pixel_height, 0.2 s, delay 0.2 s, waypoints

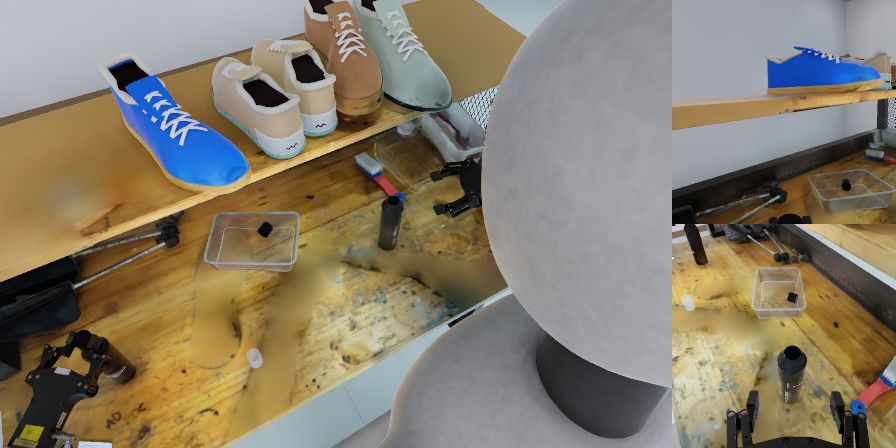R 181 555 477, -87 49 6, 7 0 100, 68. L -360 585 217, 16 -3 99, 99 0 -16, 24. Camera 724, 0 81 59, 100 0 0

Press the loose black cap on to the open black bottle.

R441192169499500500501 L089351119496500500476
